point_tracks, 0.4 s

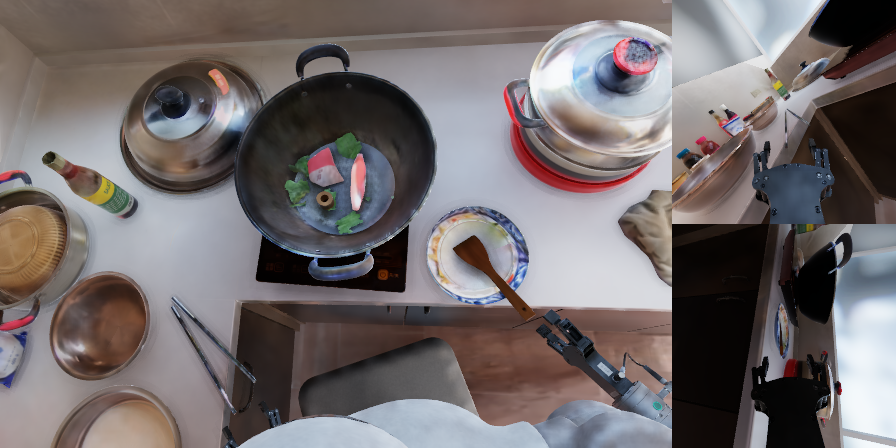R 358 172 750, -58 -62 52, -24 -48 -84, 70. L -161 358 812, -57 -78 25, 72 -33 61, 70. Camera 873, -12 -31 -94
0: (615.3, 384.7, 0.688)
1: (545.8, 334.1, 0.788)
2: (554.9, 318.4, 0.712)
10: (283.0, 482.8, 0.782)
11: (267.5, 407.0, 0.840)
12: (225.5, 436.8, 0.785)

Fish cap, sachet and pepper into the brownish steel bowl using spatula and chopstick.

0: (611.4, 384.1, 0.691)
1: (544.2, 331.3, 0.777)
2: (549.4, 321.5, 0.731)
10: (281.3, 481.6, 0.783)
11: (257.2, 412.2, 0.829)
12: (233.9, 428.6, 0.798)
